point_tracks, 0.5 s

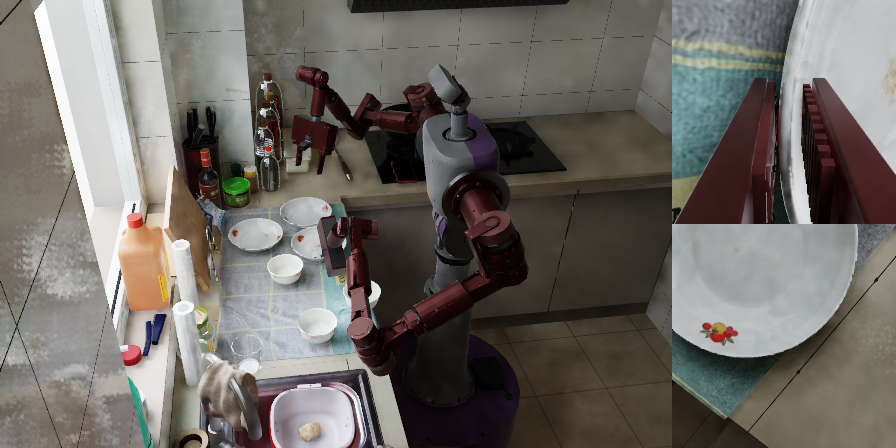R -91 -196 2248, -15 92 35, -73 -35 59, 92. L -33 106 2060, -17 34 93, -22 -93 30, 7. Camera 1278, 0 -83 -56
0: (314.1, 131.8, 2.206)
1: (320.9, 171.2, 2.215)
2: (297.6, 161.5, 2.281)
10: (331.7, 246.2, 1.949)
11: (324.4, 253.9, 2.064)
12: (326.2, 262.2, 2.056)

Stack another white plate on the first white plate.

10: (331.0, 237.6, 1.941)
11: (323.9, 246.8, 2.055)
12: (325.3, 252.9, 2.049)
